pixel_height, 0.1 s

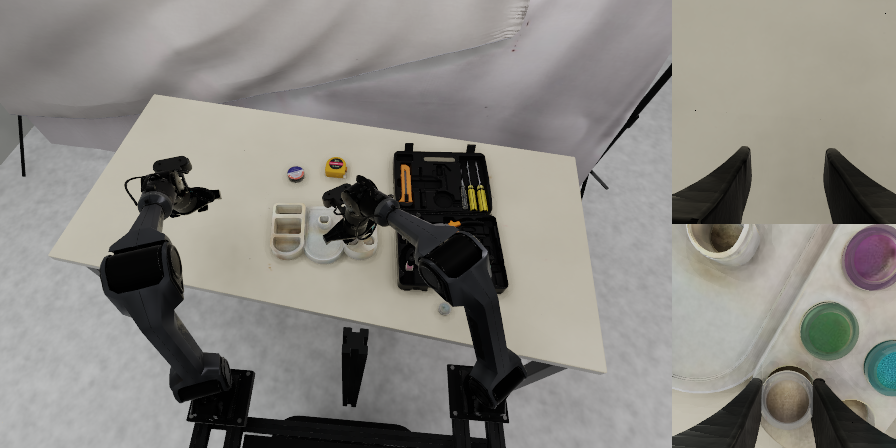R 27 900 499, -5 99 12, 89 -1 46, 27. L -372 826 546, -9 93 36, 97 0 25, 39. Camera 962, -1 86 51, 100 2 0

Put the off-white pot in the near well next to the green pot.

R352237058500501500494 L193207136500500500501
